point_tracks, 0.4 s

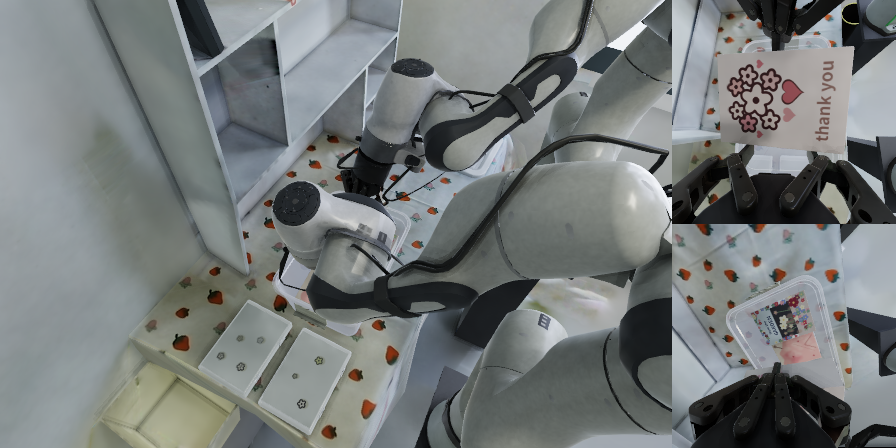R 43 -30 943, -24 67 70, 66 64 -39, 0. L -24 92 896, 10 35 93, 88 40 -25, 85. Camera 989, 0 -60 -80
0: (370.5, 170.7, 0.858)
1: (351.8, 208.1, 0.947)
2: (357.8, 213.7, 0.939)
10: (317.2, 250.6, 0.784)
11: (346.7, 277.3, 0.883)
12: (304.1, 256.5, 0.909)

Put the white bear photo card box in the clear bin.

0: (359.9, 197.4, 0.874)
1: (343.9, 232.2, 0.963)
2: (349.8, 237.8, 0.955)
10: (324.8, 257.4, 0.807)
11: (350.1, 285.0, 0.906)
12: (307.9, 264.3, 0.929)
